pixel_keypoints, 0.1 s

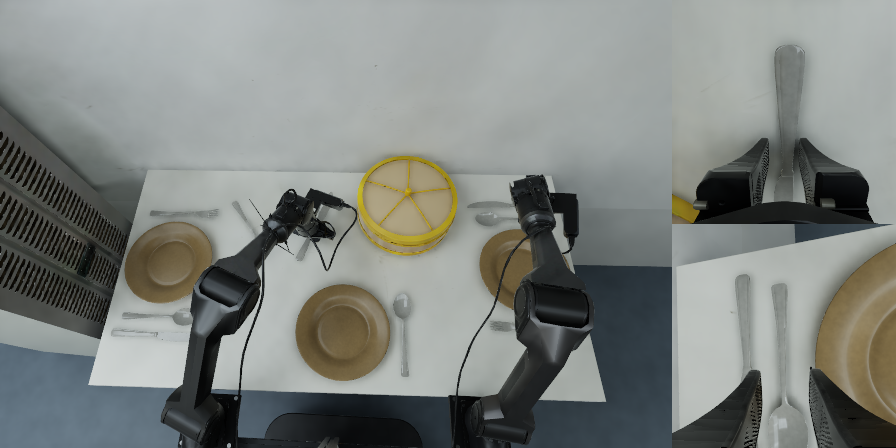R 477 -28 964, 45 15 88, -6 99 -14, 25. L -64 24 1073, 10 27 96, -92 -34 19, 26. Camera 990, -2 -43 -90

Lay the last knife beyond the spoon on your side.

R694468500695467501695498500 L469496503473512500479516505
